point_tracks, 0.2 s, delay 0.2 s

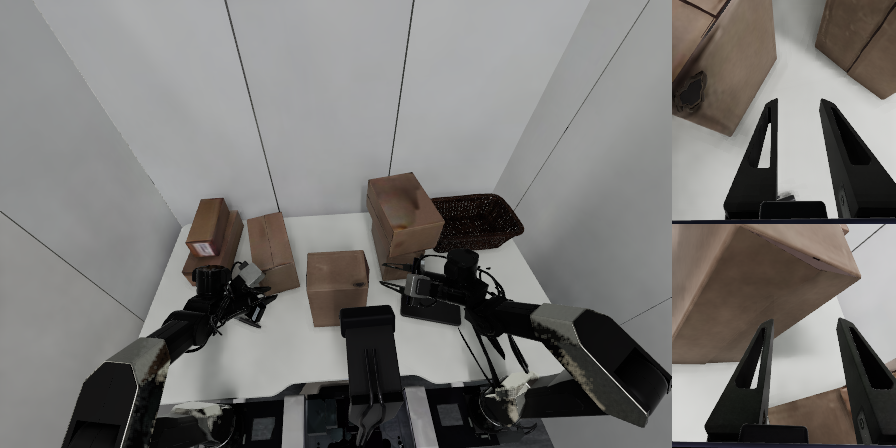R 122 122 695, -86 -14 48, 18 -98 5, 41. L -174 183 751, 56 -2 83, 71 53 -46, 28. Camera 799, -3 -66 -75
0: (437.5, 286.2, 0.636)
1: (384.2, 286.8, 0.693)
2: (388.5, 261.9, 0.696)
10: (230.4, 305.7, 0.652)
11: (275.5, 299.8, 0.740)
12: (264.4, 287.9, 0.762)

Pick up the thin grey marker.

0: (439.4, 282.4, 0.601)
1: (380.7, 279.3, 0.641)
2: (388.9, 253.8, 0.658)
10: (225.6, 308.3, 0.644)
11: (264.4, 299.5, 0.750)
12: (249.2, 296.4, 0.765)
